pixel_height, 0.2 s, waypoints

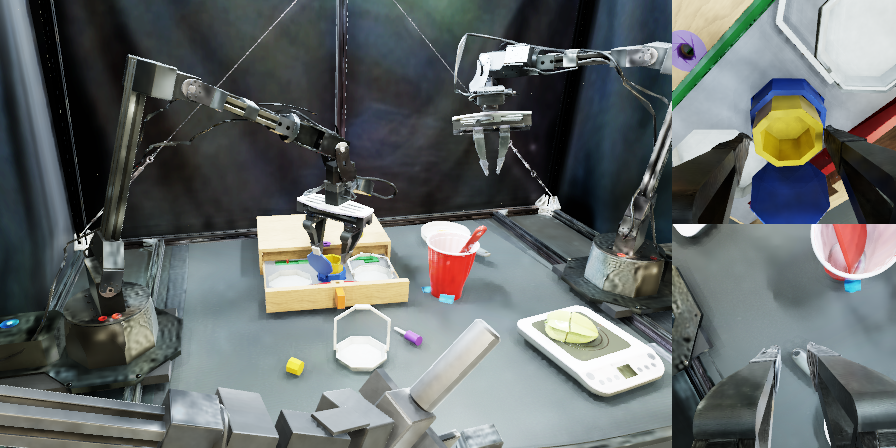R 315 299 997, -1 85 -53, -96 13 23, 15. L -4 454 914, 1 100 3, 84 1 -54, 45. Camera 525, 0 39 92, 100 -1 0

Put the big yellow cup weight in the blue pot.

R493170225499500499502 L331261061501503500488
